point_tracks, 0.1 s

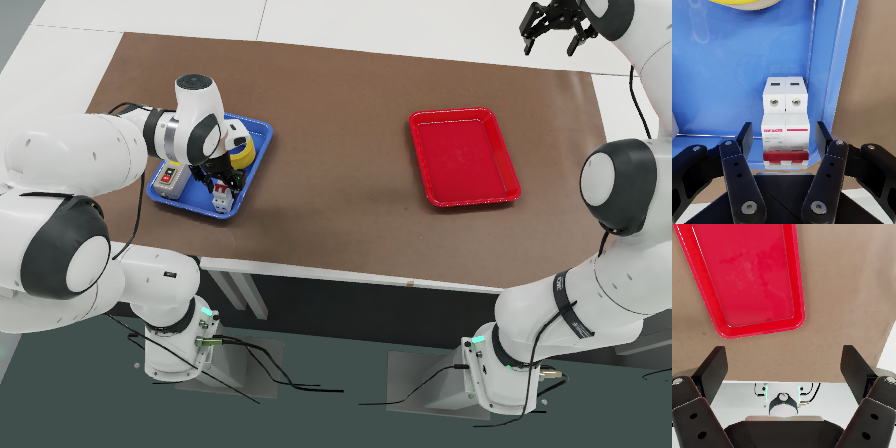R 453 -364 879, 1 54 84, 100 4 -3, 88. L -299 -84 1085, -6 57 82, 97 23 -9, 62. Camera 988, 2 -45 -89
0: (574.1, -1.9, 0.778)
1: (521.7, 53.7, 0.880)
2: (572.7, 55.0, 0.877)
10: (214.8, 160.4, 0.987)
11: (237.7, 195.6, 1.081)
12: (208.5, 188.6, 1.089)

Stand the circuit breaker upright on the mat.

10: (216.3, 160.6, 0.992)
11: (238.9, 195.9, 1.086)
12: (209.7, 189.0, 1.094)
